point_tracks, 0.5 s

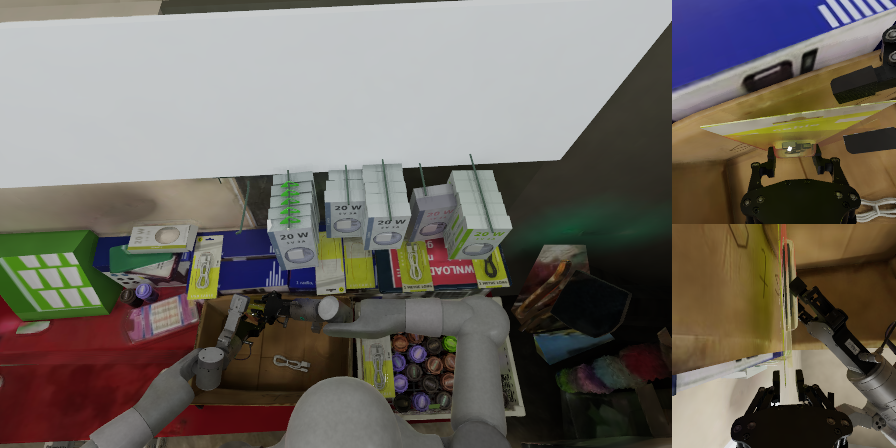R -220 234 1039, -85 6 52, -21 87 -45, 19. L -256 295 1131, 19 -22 96, 96 23 -14, 45. Camera 1237, -2 -49 -87
0: (291.7, 309.0, 0.977)
1: (260.2, 300.0, 1.047)
2: (256.1, 313.4, 1.030)
10: (235.3, 340.1, 1.017)
11: (262.8, 322.4, 1.127)
12: (243.1, 316.8, 1.136)

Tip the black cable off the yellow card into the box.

0: (291.6, 308.9, 0.982)
1: (260.2, 300.1, 1.053)
2: (256.2, 312.9, 1.036)
10: (235.4, 340.2, 1.017)
11: (261.8, 322.1, 1.127)
12: (244.1, 317.1, 1.135)
